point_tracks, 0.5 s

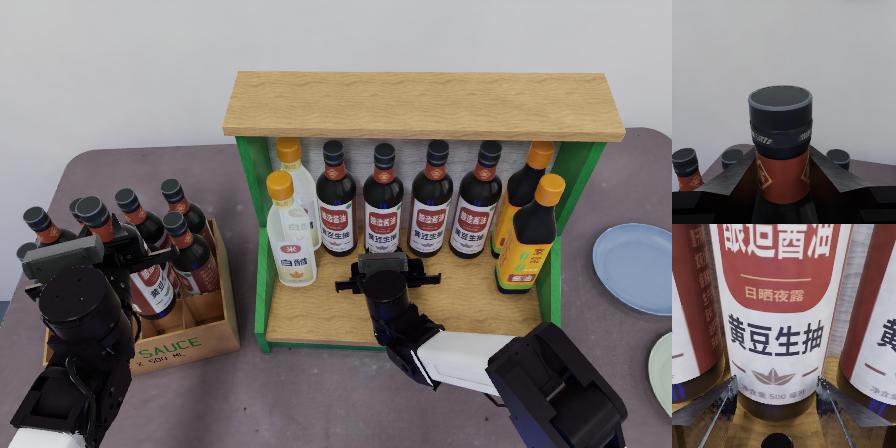R 84 49 929, -2 -61 79, 100 -6 -2, 47. L -295 3 671, -30 -71 64, 95 -26 15, 28. Camera 871, -5 -60 -80
0: (390.8, 301.7, 0.834)
1: (364.6, 253.1, 0.929)
2: (402.6, 250.8, 0.928)
10: (105.1, 301.7, 0.594)
11: (122.4, 221.2, 0.675)
12: (83.9, 231.2, 0.667)

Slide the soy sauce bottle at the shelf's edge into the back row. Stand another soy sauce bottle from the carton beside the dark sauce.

0: (392.9, 300.3, 0.837)
1: (368.0, 252.1, 0.933)
2: (405.6, 250.1, 0.931)
10: (107.1, 303.2, 0.598)
11: (116.9, 226.6, 0.680)
12: (93.1, 232.8, 0.675)
